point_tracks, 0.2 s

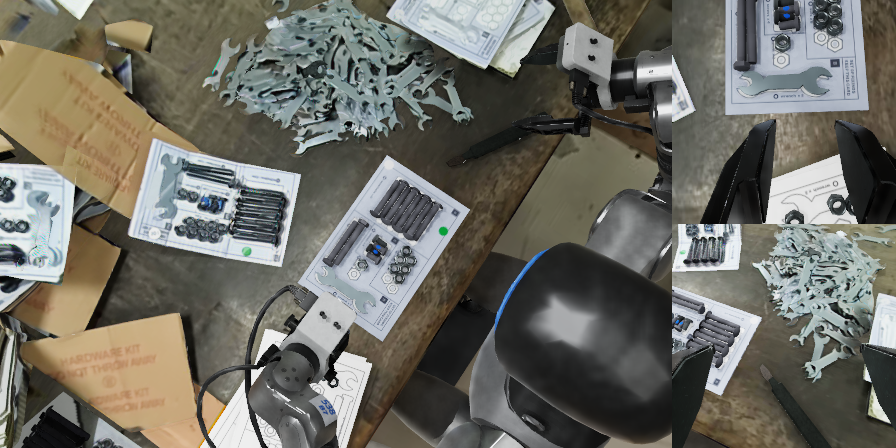R 234 -164 800, -81 -1 59, 19 -95 25, 82. L -5 131 859, 36 -31 88, 80 59 -12, 34. Camera 968, 0 -19 -98
0: (629.9, 80.0, 0.730)
1: (520.4, 129.3, 0.788)
2: (530.2, 55.1, 0.813)
10: (294.9, 368.5, 0.753)
11: (348.5, 335.0, 0.856)
12: (316.0, 310.4, 0.862)

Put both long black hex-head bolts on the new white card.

0: (630.0, 80.0, 0.730)
1: (520.5, 129.2, 0.788)
2: (530.3, 55.0, 0.813)
10: (294.8, 364.9, 0.756)
11: (347.9, 330.8, 0.859)
12: (316.1, 307.1, 0.865)
